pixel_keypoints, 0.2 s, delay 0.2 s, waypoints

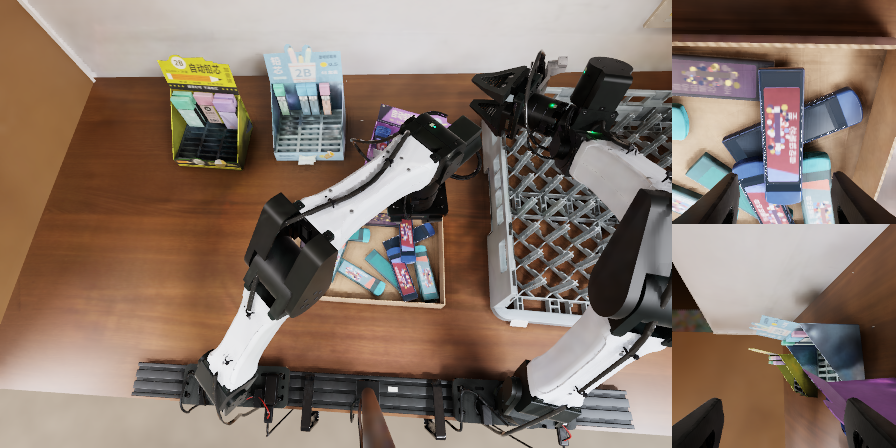R 261 -238 658, -73 -49 47, 28 40 87, 61. L 144 -14 708, 6 37 92, 100 -1 -6, 43. Camera 750, -7 -37 -93

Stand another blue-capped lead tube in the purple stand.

R709339501644277496642328504 L577455538587498528553500529
